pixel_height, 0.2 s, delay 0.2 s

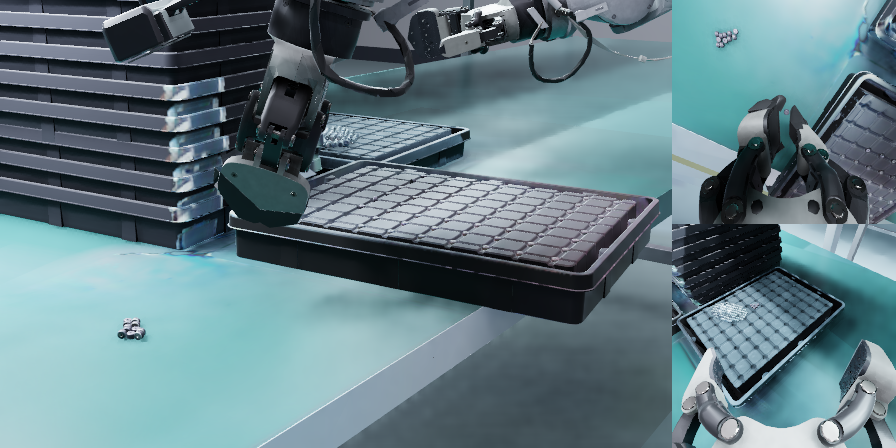R 102 110 1105, -95 24 -20, -21 -2 98, 121. L -51 167 597, -30 95 2, 6 0 100, 4. Camera 233, 0 29 96, 100 0 0

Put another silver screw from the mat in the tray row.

L343184062501547501498
